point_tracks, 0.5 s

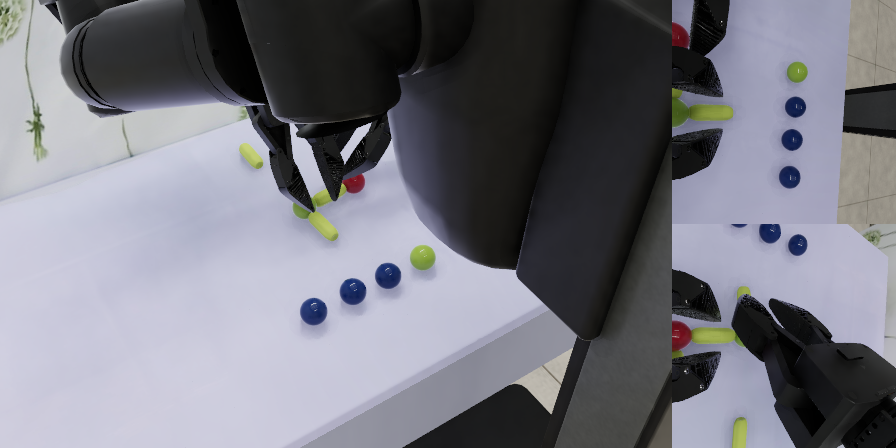R 2 -81 1163, -55 80 22, -60 -57 57, 31. L -20 -33 1114, 36 90 24, -80 43 -42, 33. Camera 823, 0 -71 -70
0: (386.4, 93.7, 1.136)
1: (348.6, 175.8, 1.148)
2: (326.7, 156.5, 1.177)
10: (287.4, 114.9, 1.086)
11: (304.8, 207.2, 1.103)
12: (336.7, 190.8, 1.126)

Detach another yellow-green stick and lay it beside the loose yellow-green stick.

0: (381.5, 120.8, 1.161)
1: (344.4, 200.7, 1.173)
2: (323.5, 181.7, 1.201)
10: (293.0, 144.8, 1.112)
11: (310.6, 234.3, 1.129)
12: (340.4, 218.5, 1.150)
